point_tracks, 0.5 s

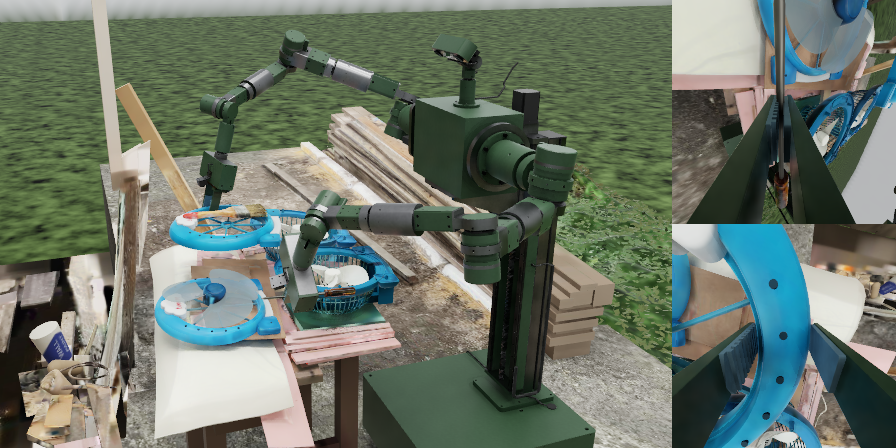R -356 -41 2040, -24 94 23, -49 -32 81, 45. L -105 164 1626, -22 54 81, -24 -84 49, 4. Camera 855, 0 -94 -34
0: (218.3, 168.5, 2.013)
1: (213.9, 213.0, 2.014)
2: (205.8, 205.9, 2.067)
10: (298.5, 271.0, 1.529)
11: (288.0, 292.4, 1.632)
12: (290.3, 301.9, 1.620)

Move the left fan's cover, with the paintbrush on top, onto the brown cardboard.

0: (178.1, 174.9, 2.085)
1: (174.1, 216.3, 2.094)
2: (170.8, 214.9, 2.109)
10: (339.4, 288.9, 1.588)
11: (326.6, 309.3, 1.690)
12: (328.6, 317.0, 1.680)
